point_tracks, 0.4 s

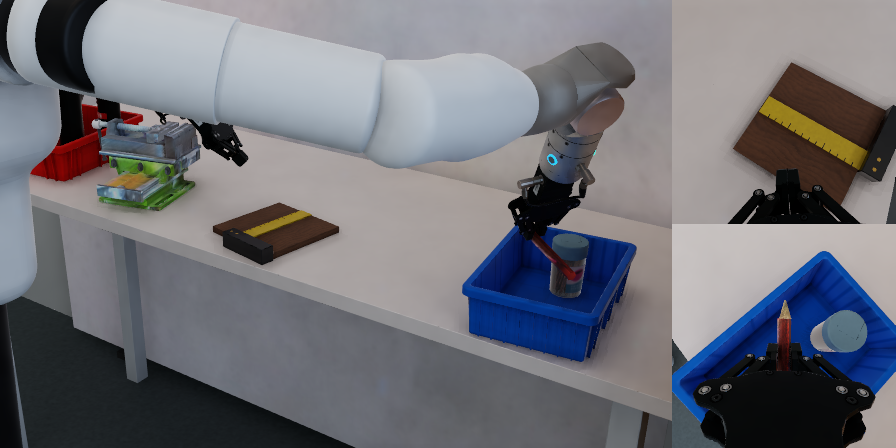R 262 8 1195, -5 58 81, 94 -25 24, 11. L -153 -104 1481, 66 73 18, -18 39 -90, 0. Camera 609, 0 -92 -40
0: (556.4, 173.5, 1.098)
1: (523.2, 233.4, 1.191)
2: (543.8, 227.5, 1.199)
10: (192.0, 105.5, 1.459)
11: (240.8, 162.5, 1.472)
12: (244.2, 158.4, 1.490)

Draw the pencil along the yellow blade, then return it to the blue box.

0: (558.2, 234.6, 1.118)
1: (528.8, 287.3, 1.213)
2: (542.2, 283.7, 1.218)
10: (191.9, 105.5, 1.459)
11: (240.7, 162.5, 1.472)
12: (244.1, 158.5, 1.490)
